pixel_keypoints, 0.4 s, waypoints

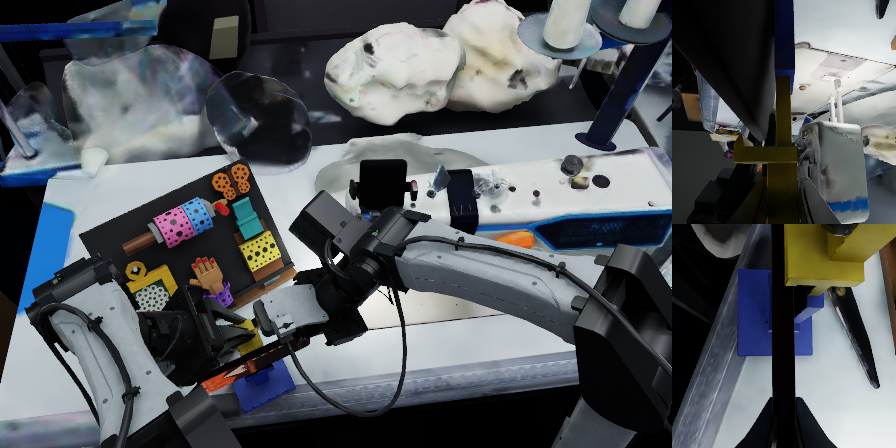R -47 151 755, -49 60 64, -45 -80 40, 9. L -121 139 703, 68 10 73, -45 -73 52, 16. Camera 820, 0 -58 -81

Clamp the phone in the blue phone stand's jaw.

R506586512468671506462653503 L321668500403650495409671505
